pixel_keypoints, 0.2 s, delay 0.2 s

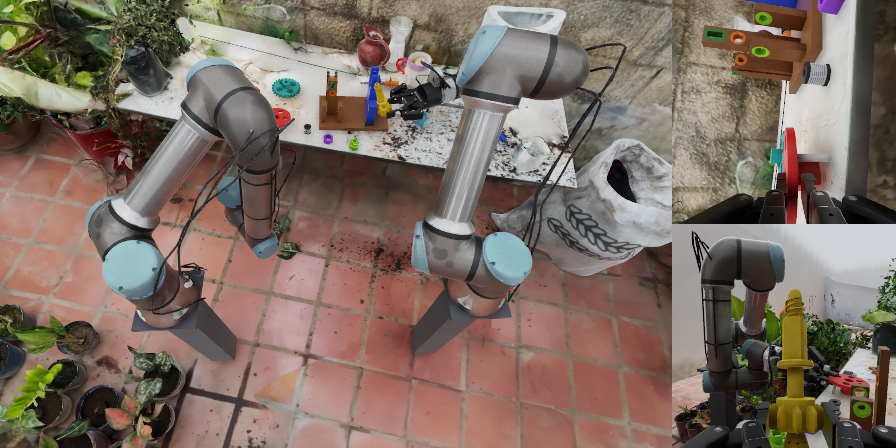R 153 -348 1148, -94 33 -12, -35 -82 46, 45. L -205 -309 1203, 26 -75 61, -1 62 78, 16. Camera 944, 2 -50 -87

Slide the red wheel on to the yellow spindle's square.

R586312496553333504549324488 L422389499437357493436349503
